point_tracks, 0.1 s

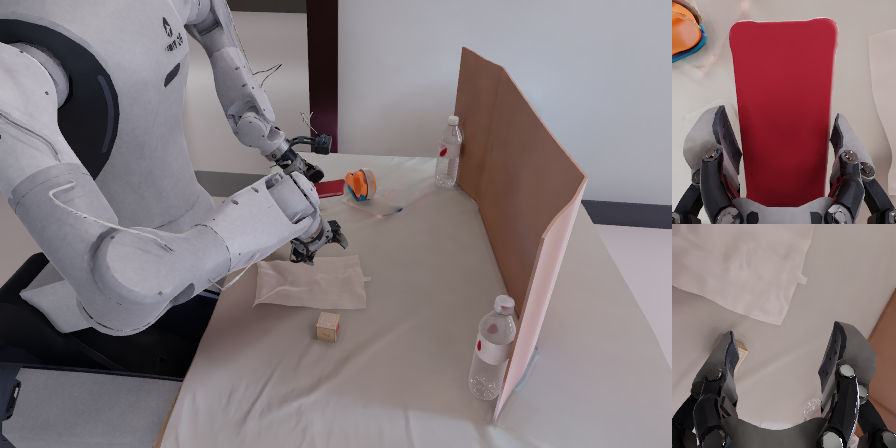R -23 58 1065, 25 37 90, 79 -61 3, 74. L -51 -93 1359, 64 64 42, -6 59 -80, 84. Camera 827, 0 -82 -57
0: (308.5, 231.3, 0.957)
1: (308.0, 264.6, 1.063)
2: (342.8, 237.6, 1.066)
10: (287.4, 159.5, 1.308)
11: (315.4, 200.5, 1.317)
12: (318.9, 180.1, 1.401)

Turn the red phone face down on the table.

0: (309.9, 233.5, 0.957)
1: (306.3, 268.6, 1.060)
2: (345.1, 247.2, 1.061)
10: (288.4, 162.2, 1.314)
11: (318.5, 195.8, 1.357)
12: (314.5, 184.1, 1.407)
